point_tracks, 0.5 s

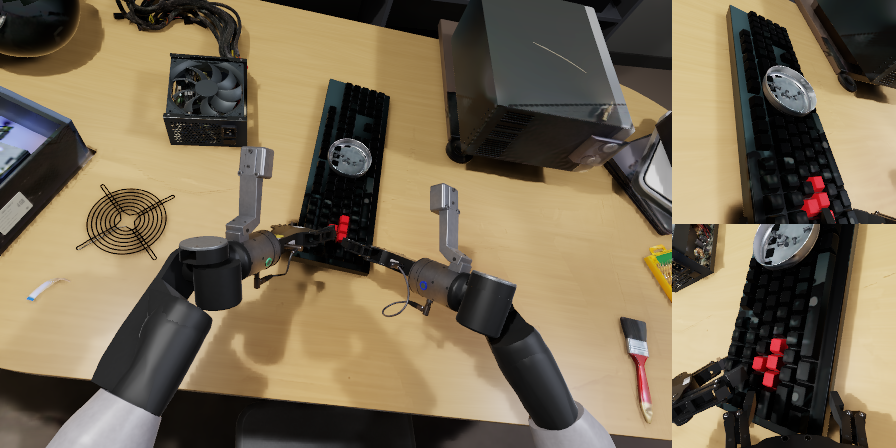R 49 44 763, -60 -22 77, 72 26 64, 70. L -46 9 765, 44 -19 88, 90 10 -43, 70. Camera 726, 18 -44 -88
0: (412.3, 268.2, 0.671)
1: (345.3, 242.5, 0.734)
2: (379.4, 253.5, 0.792)
10: (272.8, 243.9, 0.660)
11: (332.9, 231.4, 0.746)
12: (289.3, 226.3, 0.785)

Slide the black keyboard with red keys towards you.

0: (415.1, 272.4, 0.673)
1: (346.6, 246.2, 0.731)
2: (379.2, 256.6, 0.792)
10: (262.9, 243.1, 0.660)
11: (326.3, 232.4, 0.742)
12: (284.1, 226.9, 0.785)
